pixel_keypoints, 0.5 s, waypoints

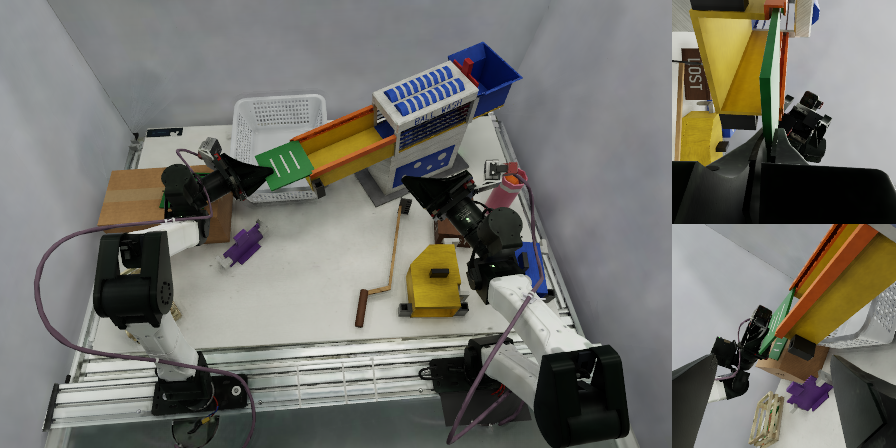R 158 -81 801, -56 -78 27, 34 9 94, 83. L -155 -117 889, 82 -52 24, -5 -49 -87, 5. Camera 932, -1 -51 -86

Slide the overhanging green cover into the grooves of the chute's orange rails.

R616510500574433496581447503 L392459505437415507439422501
